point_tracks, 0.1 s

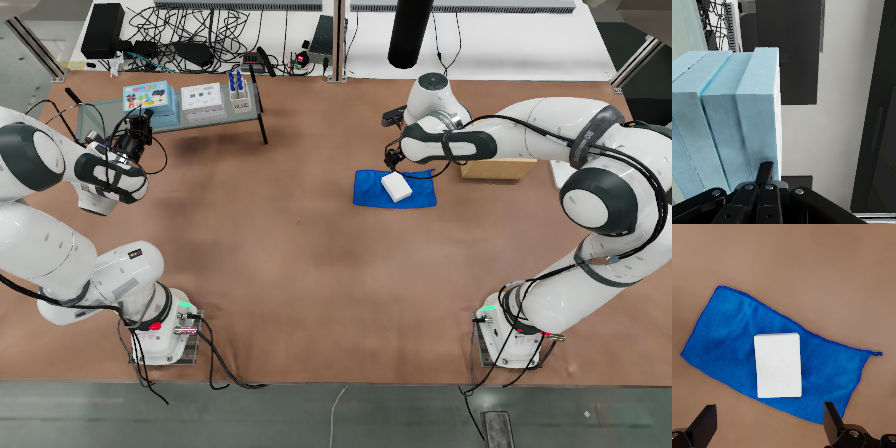R 220 -193 1172, -2 40 91, 90 -39 19, 88. L -584 -346 1127, 23 -89 39, 2 -39 -92, 0. Camera 1159, 2 -40 -91
0: (411.8, 141.7, 1.062)
1: (389.4, 170.4, 1.162)
2: (418.2, 158.5, 1.183)
10: (131.5, 144.3, 1.080)
11: (147.3, 111.1, 1.118)
12: (150.2, 115.4, 1.136)

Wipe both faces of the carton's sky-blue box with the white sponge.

0: (411.8, 141.7, 1.062)
1: (389.3, 170.4, 1.162)
2: (418.3, 158.4, 1.182)
10: (131.9, 143.1, 1.082)
11: (147.7, 110.1, 1.121)
12: (150.6, 114.5, 1.139)
